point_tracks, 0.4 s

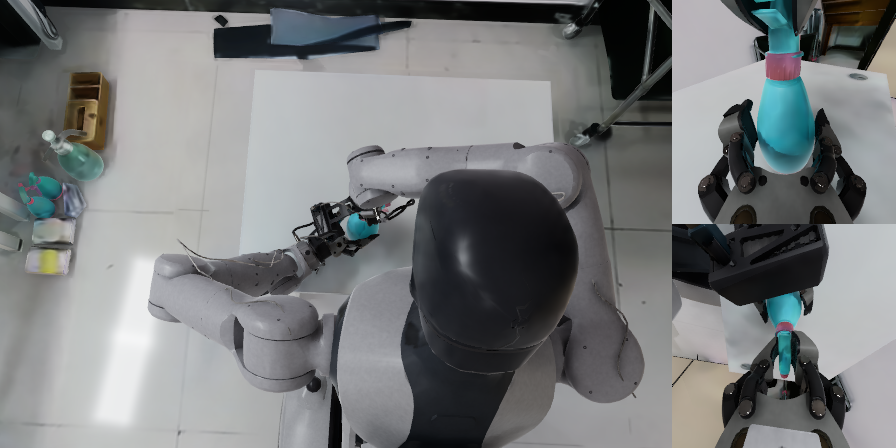R 66 -28 1296, 0 25 97, -30 -93 23, 16. L 72 -7 1385, 85 -52 13, 53 82 -19, 76. Camera 1414, 0 -25 -97
0: (368.6, 196.0, 1.179)
1: (368.1, 219.1, 1.291)
2: (363.1, 204.3, 1.300)
10: (323.7, 247.1, 1.370)
11: (377.2, 237.5, 1.376)
12: (355.4, 204.5, 1.395)

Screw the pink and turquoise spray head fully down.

0: (368.5, 196.6, 1.181)
1: (364.2, 216.6, 1.295)
2: (366.2, 208.2, 1.300)
10: (323.7, 247.1, 1.370)
11: (372.8, 230.8, 1.380)
12: (359.8, 211.1, 1.391)
